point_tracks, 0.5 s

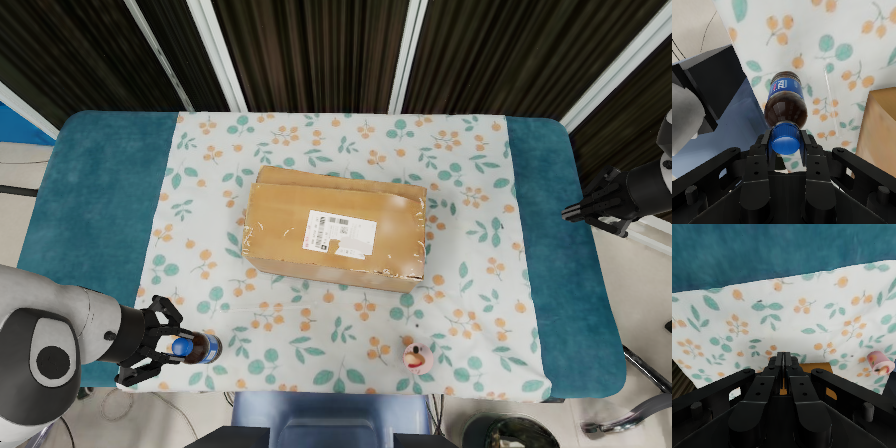R 426 -19 643, -36 28 89, -17 92 -36, 1. L -265 204 604, 33 43 84, 27 -90 35, 28. Camera 839, -1 -36 -93
0: (651.5, 188.8, 0.536)
1: (574.5, 207.9, 0.647)
2: (575.2, 218.8, 0.639)
10: (117.8, 333.5, 0.503)
11: (183.9, 331.6, 0.612)
12: (171.7, 360.6, 0.595)

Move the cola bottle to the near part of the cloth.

0: (651.6, 188.8, 0.536)
1: (574.6, 208.2, 0.646)
2: (575.3, 218.5, 0.639)
10: (149.8, 318.2, 0.510)
11: (205.5, 330.9, 0.612)
12: (199.1, 342.1, 0.605)
